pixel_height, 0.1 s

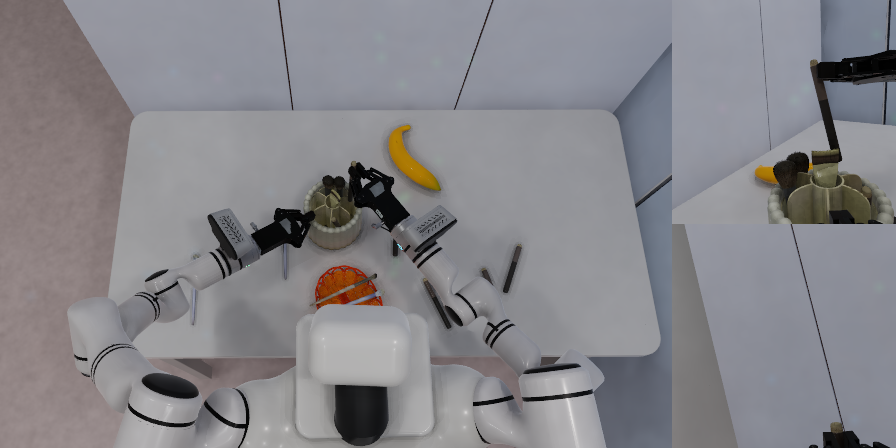R 38 1029 495, -60 -3 80, 78 19 60, 10. L -52 1143 445, 79 25 56, 57 0 -82, 0. Camera 1269, 0 94 35, 100 0 0

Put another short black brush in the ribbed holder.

R355182202501500499490 L311217122499500501500
